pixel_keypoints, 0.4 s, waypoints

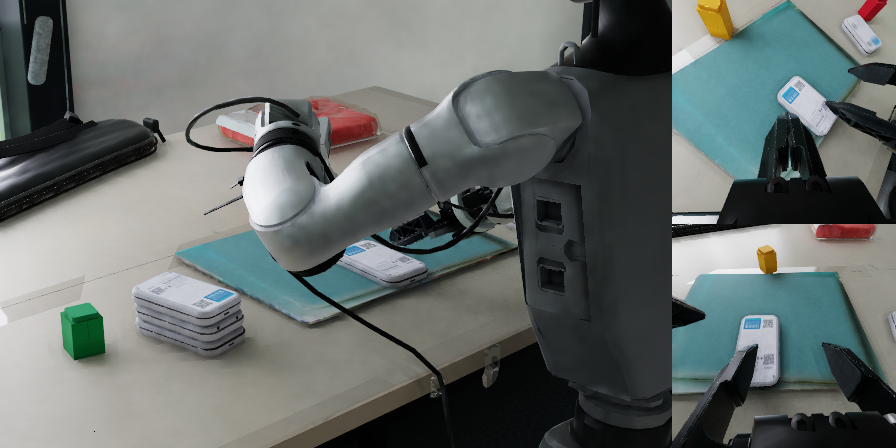R 95 5 1354, -54 29 79, 76 -23 60, 72. L -6 3 1313, 24 40 88, 97 -13 -20, 0. Camera 550, 0 -93 -37

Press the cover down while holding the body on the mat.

R643466489542530489605498491 L449426501492497499474500500
